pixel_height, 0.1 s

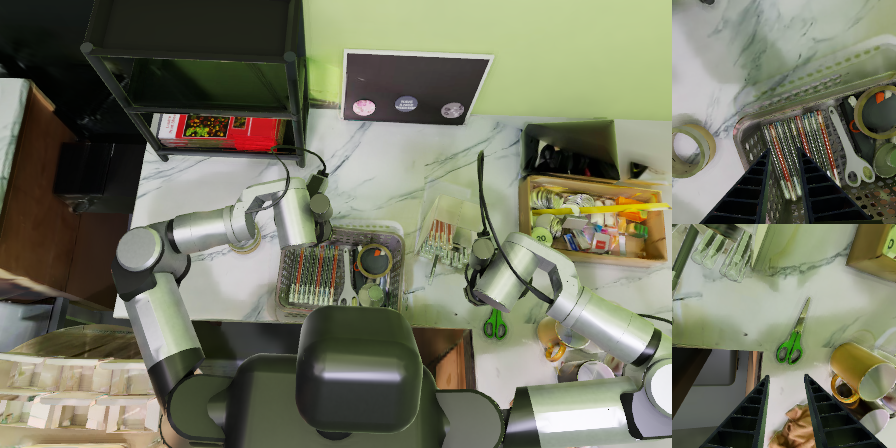R 361 1015 189, 21 97 9, 96 -22 16, 35. L -43 1049 351, 10 96 25, 94 0 -35, 27. Camera 1186, 2 94 33, 100 -2 0

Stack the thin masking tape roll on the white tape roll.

R473295179499490502501 L335236133498501501501
